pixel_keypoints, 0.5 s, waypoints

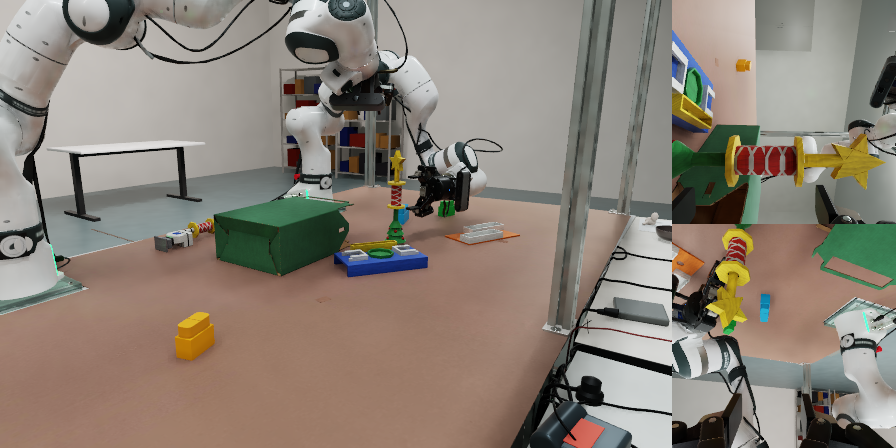R 85 -292 1206, 18 33 93, -98 -5 21, 49. L 210 -88 1363, -76 15 -64, 2 -97 -25, 89. Camera 397, 0 -97 -24

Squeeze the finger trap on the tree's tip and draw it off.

R530294507549336507520336507 L598447501574427499573482498
